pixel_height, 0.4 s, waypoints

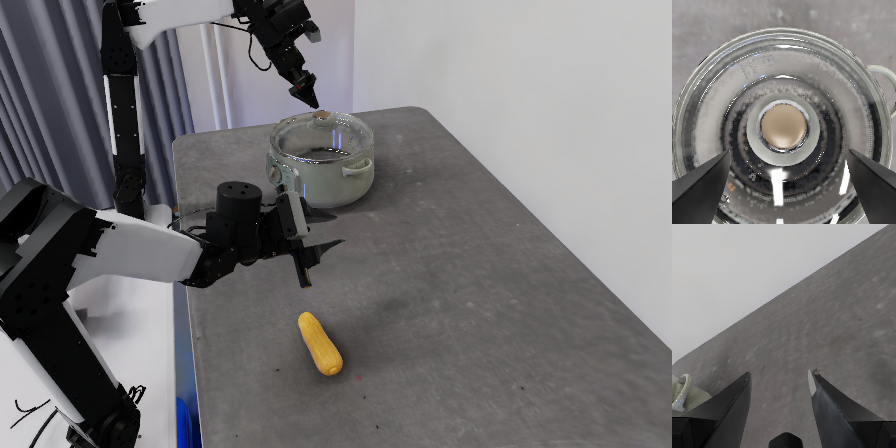R -4 519 658, 82 26 50, 25 63 -74, 35. L -57 457 1045, 46 88 13, 29 -1 -96, 75. Camera 692, 0 61 79, 100 0 0

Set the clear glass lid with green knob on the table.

R334230174500500500501 L321113193500499500501
